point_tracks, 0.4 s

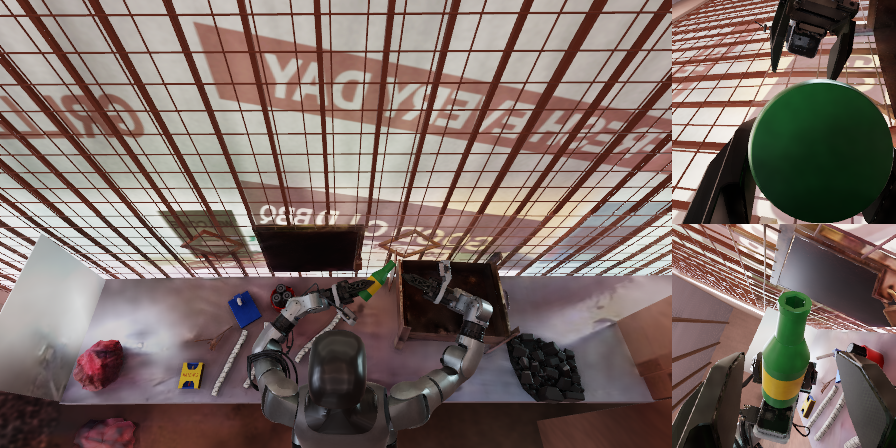R 193 146 991, -90 -42 13, 7 15 99, 49. L 100 168 994, 95 -30 -8, 19 34 92, 43. Camera 1191, -2 -54 -84
0: (446.2, 296.1, 0.976)
1: (407.2, 276.6, 0.957)
2: (404.2, 276.7, 1.025)
10: (331.0, 296.9, 1.004)
11: (373.0, 286.5, 1.023)
12: (370.8, 282.4, 0.965)

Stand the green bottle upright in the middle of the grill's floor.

0: (444.9, 295.0, 0.973)
1: (406.6, 275.5, 0.949)
2: (402.6, 275.3, 1.018)
10: (332.3, 296.7, 0.998)
11: (374.1, 285.7, 0.993)
12: (373.4, 284.7, 0.975)
